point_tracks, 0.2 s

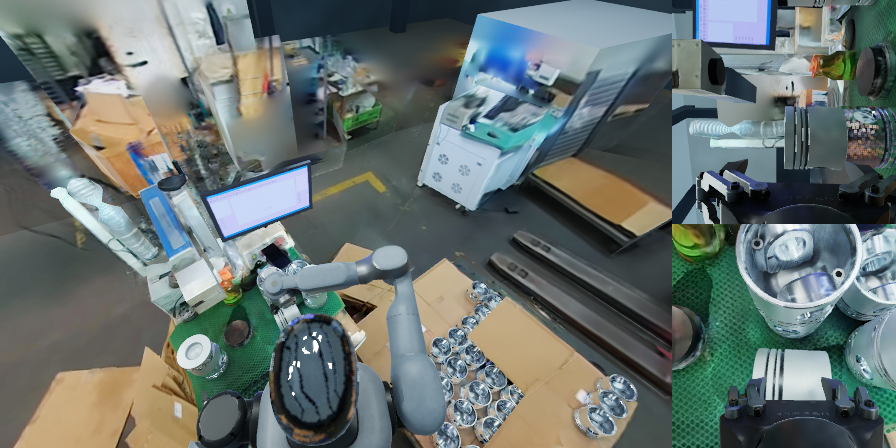R -207 342 1092, -10 51 86, 84 -41 34, 61. L -401 540 860, -56 -61 56, 2 66 75, 103. Camera 1177, -2 -66 -75
0: (282.6, 300.7, 0.989)
1: (275.4, 313.9, 1.078)
2: (293.7, 303.5, 1.106)
10: (222.0, 433.3, 0.793)
11: (216.4, 397.4, 0.906)
12: (202.2, 390.0, 0.814)

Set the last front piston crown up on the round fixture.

0: (282.9, 301.4, 0.992)
1: (275.6, 314.9, 1.080)
2: (294.1, 304.3, 1.108)
